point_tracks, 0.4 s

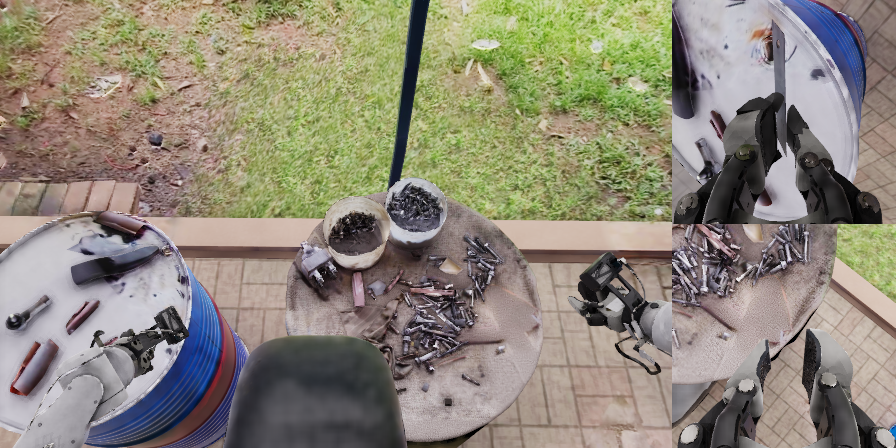R 474 141 984, -43 -16 89, 78 -57 28, 27. L -390 252 1048, 0 -3 100, 49 87 2, 2. Camera 1136, -1 -46 -89
0: (636.3, 315.6, 0.878)
1: (569.6, 303.3, 0.977)
2: (584.9, 288.8, 0.991)
10: (124.9, 361.8, 0.928)
11: (151.8, 349.0, 1.048)
12: (146.5, 339.8, 1.047)

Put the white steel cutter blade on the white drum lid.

0: (636.3, 315.7, 0.878)
1: (569.5, 303.4, 0.977)
2: (585.0, 288.7, 0.991)
10: (106.8, 373.7, 0.977)
11: (130.7, 359.8, 1.097)
12: (124.9, 352.7, 1.096)
